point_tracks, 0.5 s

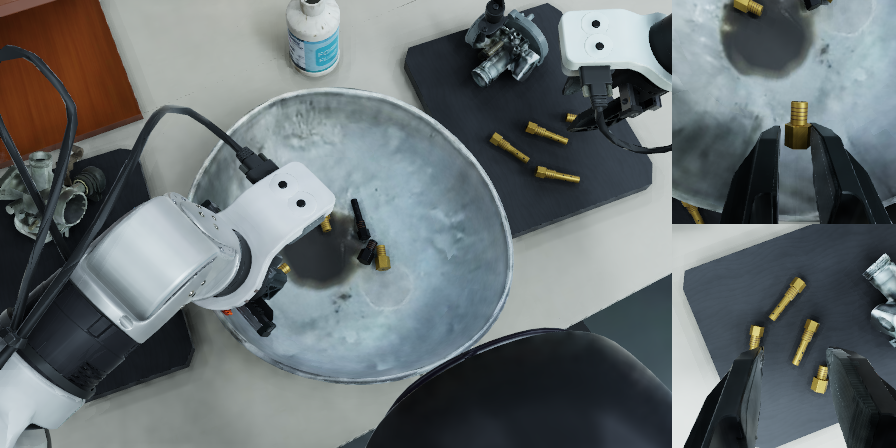R 221 -107 673, -46 29 84, -2 -95 31, 33. L -54 44 613, 23 17 96, 66 70 -28, 14. Camera 690, 0 -37 -93
0: (687.7, 43.6, 0.573)
1: (578.9, 134.2, 0.665)
2: (571.8, 82.3, 0.682)
10: (216.2, 258.3, 0.498)
11: (285.0, 290.4, 0.608)
12: (259.5, 261.3, 0.617)

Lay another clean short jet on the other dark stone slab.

0: (681.0, 41.2, 0.562)
1: (565.0, 131.7, 0.651)
2: (557.5, 77.8, 0.667)
10: (217.2, 256.3, 0.495)
11: (282.7, 281.7, 0.606)
12: (267.5, 264.6, 0.612)
